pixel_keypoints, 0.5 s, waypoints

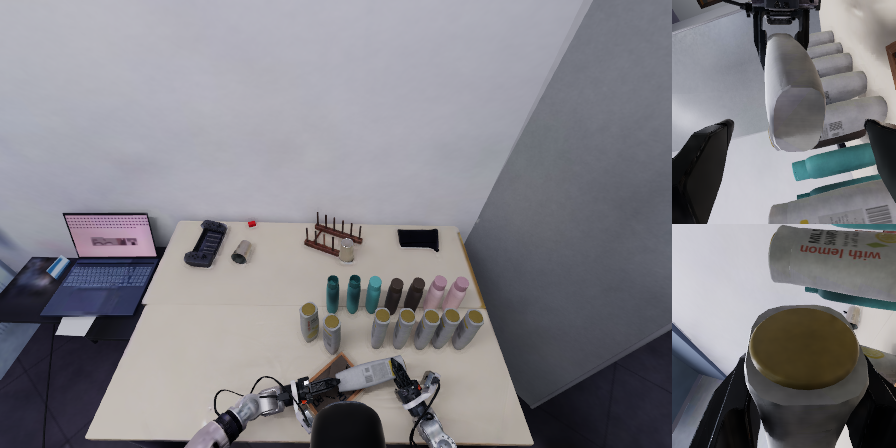R 152 376 856, -48 -80 37, -7 45 89, 36. L -5 415 826, 96 -16 22, -12 48 87, 75. Camera 1009, 2 -69 -72

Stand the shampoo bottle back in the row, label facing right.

R586756491556695498556693478 L432766489477749491478741488
